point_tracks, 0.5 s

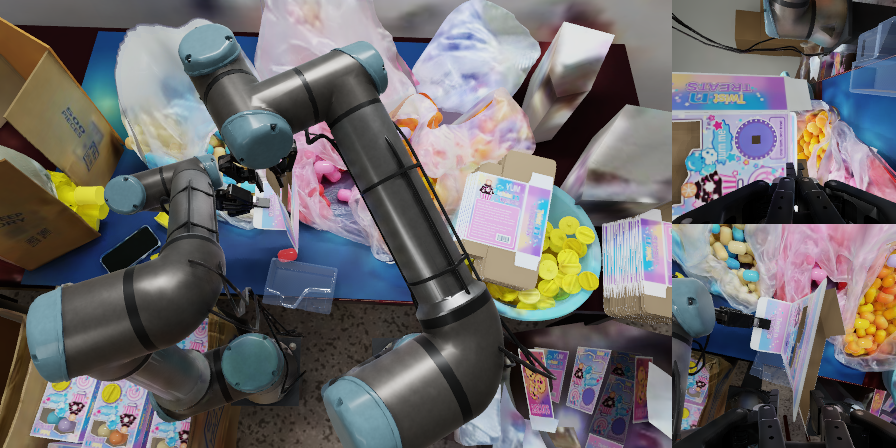R -121 -77 865, 13 47 87, 97 -22 -3, 33. L -164 -47 1085, 98 7 16, -17 37 91, 2. Camera 1209, 0 -38 -93
0: (250.8, 141.4, 0.760)
1: (255.8, 185.3, 0.866)
2: (284.0, 178.7, 0.864)
10: (210.8, 199.4, 1.066)
11: (264.3, 205.5, 1.095)
12: (264.7, 201.5, 1.075)

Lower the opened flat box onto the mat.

0: (264.1, 151.7, 0.762)
1: (265.8, 202.7, 0.857)
2: (293.1, 191.7, 0.864)
10: (210.9, 199.5, 1.066)
11: (264.4, 205.4, 1.095)
12: (264.7, 201.7, 1.076)
